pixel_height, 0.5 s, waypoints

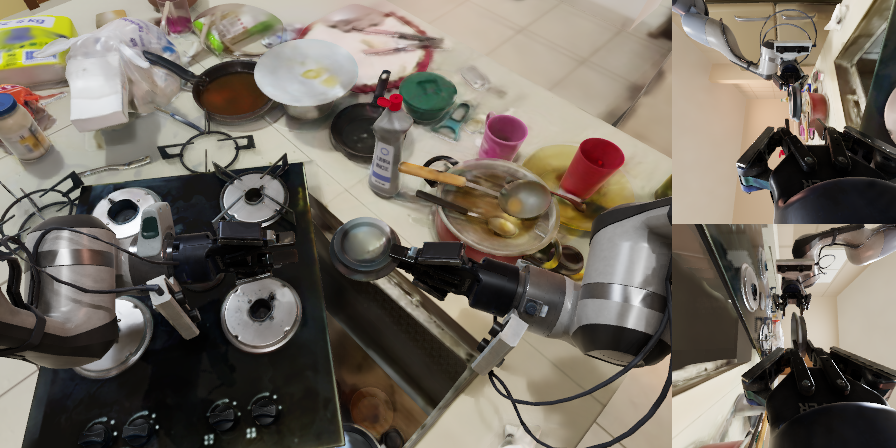R 89 552 307, -93 2 36, -2 -100 -1, 20. L -70 558 324, 99 0 13, 0 100 -1, 50. Camera 748, 0 84 55, 100 0 0

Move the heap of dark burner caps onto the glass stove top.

R392251187499502502480 L290248191500500500499
